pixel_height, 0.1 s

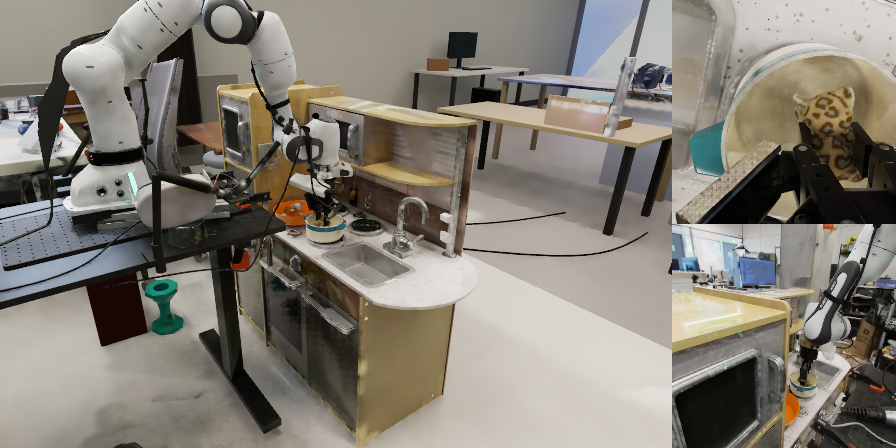R -44 579 1361, -6 99 10, -80 -10 59, 31. Camera 718, 0 40 92, 100 0 0

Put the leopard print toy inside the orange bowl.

R313204200516500502470
